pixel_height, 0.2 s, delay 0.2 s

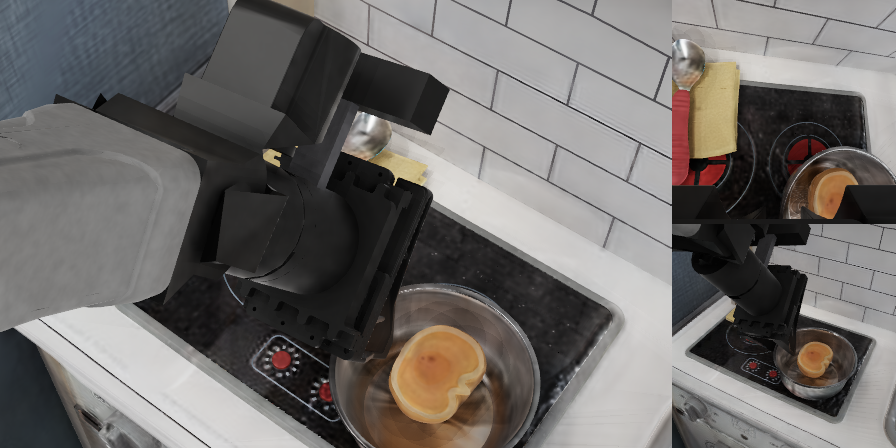R 12 560 314, 48 81 33, 79 -23 -57, 30. Camera 596, 0 82 58, 100 0 0

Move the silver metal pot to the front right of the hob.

R337312091499500500499
